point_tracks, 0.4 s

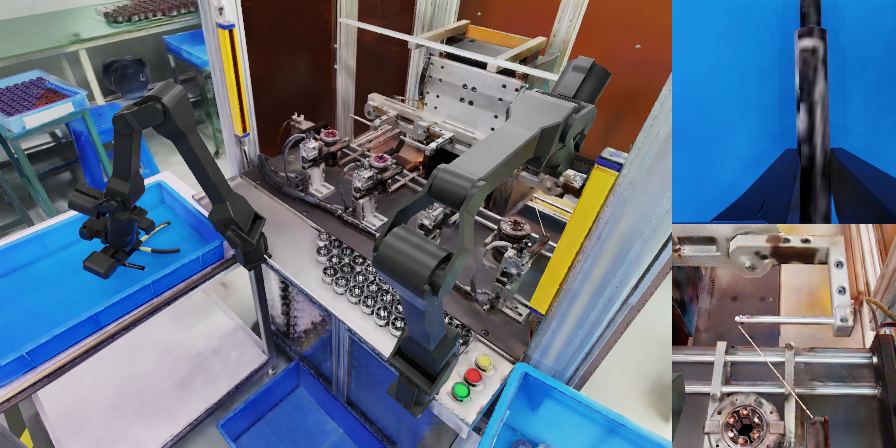R 377 -90 711, 52 15 84, 72 45 -52, 86. L -529 92 1023, -38 64 67, 27 -62 74, 9. Camera 785, 0 -76 -65
0: (551.0, 150.8, 0.610)
1: (527.3, 159.9, 0.739)
2: (589.4, 184.0, 0.683)
10: (122.5, 231.1, 0.942)
11: (124.5, 257.6, 1.034)
12: (117.0, 265.6, 1.013)

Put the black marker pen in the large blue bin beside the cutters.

0: (551.0, 150.8, 0.610)
1: (527.3, 159.9, 0.739)
2: (589.4, 183.9, 0.683)
10: (123.3, 241.1, 0.960)
11: (124.1, 267.8, 1.047)
12: (119.1, 273.5, 1.033)
